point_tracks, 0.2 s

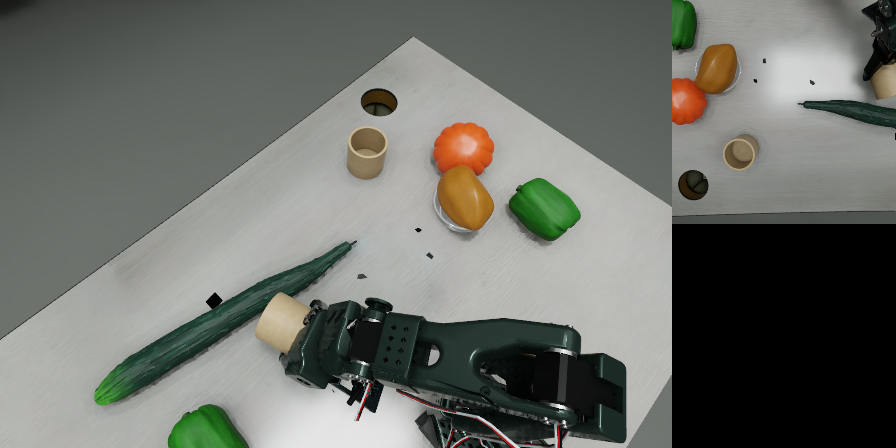R -47 132 475, -49 26 83, -43 76 -49, 58. Camera 553, 2 -45 -89
0: (349.1, 339.5, 0.376)
1: (309.5, 313.4, 0.495)
2: (275.8, 377.0, 0.456)

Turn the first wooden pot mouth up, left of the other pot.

0: (347.6, 337.4, 0.373)
1: (307.3, 313.0, 0.491)
2: (275.0, 373.8, 0.455)
